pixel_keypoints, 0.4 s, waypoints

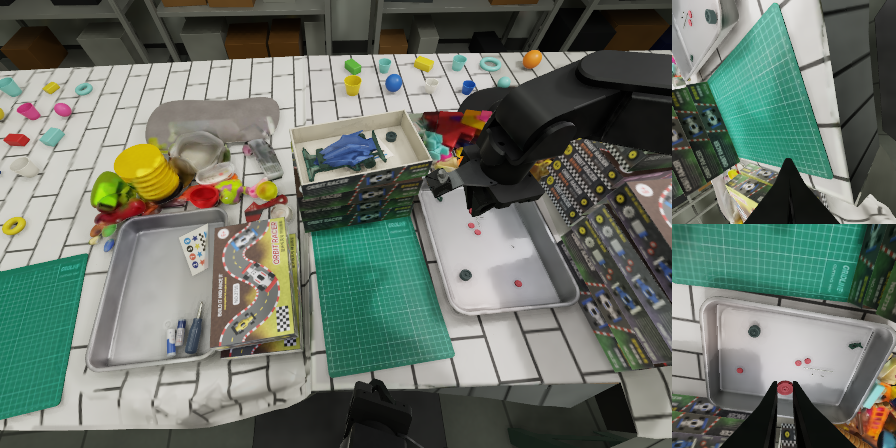R 222 -26 473, 2 53 85, -25 -82 52, 12. L 59 230 424, 19 -18 97, -20 95 22, 0. Base. Camera 567, -1 -50 -86

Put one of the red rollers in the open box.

R634293472607404489601390476 L535859500 B500500500
